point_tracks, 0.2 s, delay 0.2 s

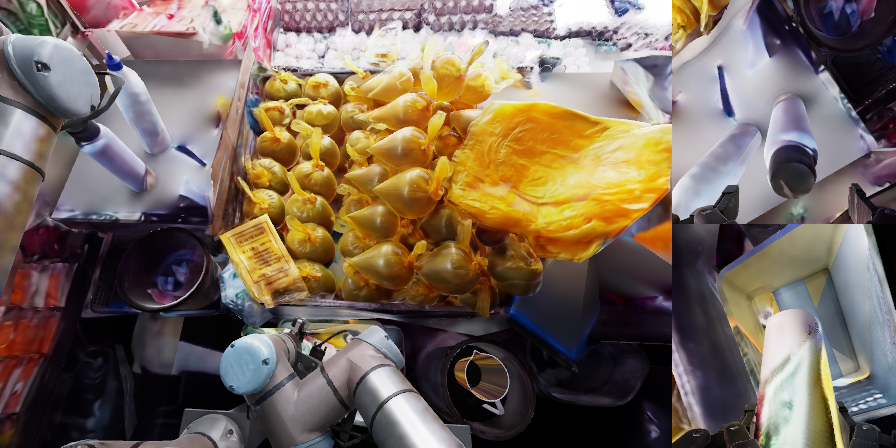R -93 291 718, 10 30 95, -40 88 -24, 63. L -516 -211 578, -27 12 95, -66 70 -28, 88. Camera 821, -4 -38 -92
0: (283.1, 352.1, 0.605)
1: (304.1, 330.3, 0.728)
2: (289.0, 364.7, 0.708)
10: (19.6, 76.6, 0.464)
11: (38.7, 130.5, 0.564)
12: (89.9, 96.6, 0.593)

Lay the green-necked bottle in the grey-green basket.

0: (310.1, 357.5, 0.751)
1: (328.3, 355.9, 0.858)
2: (325.4, 372.4, 0.838)
10: (19.5, 76.4, 0.464)
11: (38.5, 130.3, 0.563)
12: (89.7, 96.4, 0.593)
